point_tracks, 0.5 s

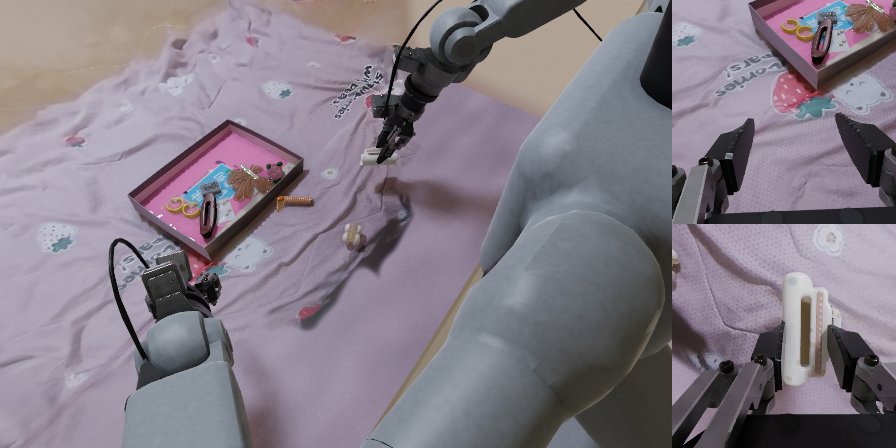R 93 -149 1097, -37 59 72, -11 -79 60, 32. L -248 97 835, -28 -13 95, 92 -30 24, 60. Camera 858, 0 -61 -79
0: (406.0, 112.8, 1.011)
1: (381.5, 163.2, 1.081)
2: (377.7, 146.0, 1.112)
10: (184.1, 304.1, 0.721)
11: (207.9, 275.6, 0.844)
12: (159.5, 291.5, 0.825)

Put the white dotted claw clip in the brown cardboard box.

0: (331.2, 103.8, 1.027)
1: (308.6, 148.5, 1.106)
2: (309.7, 135.4, 1.129)
10: (184.2, 304.2, 0.721)
11: (208.2, 275.6, 0.844)
12: (159.3, 291.6, 0.825)
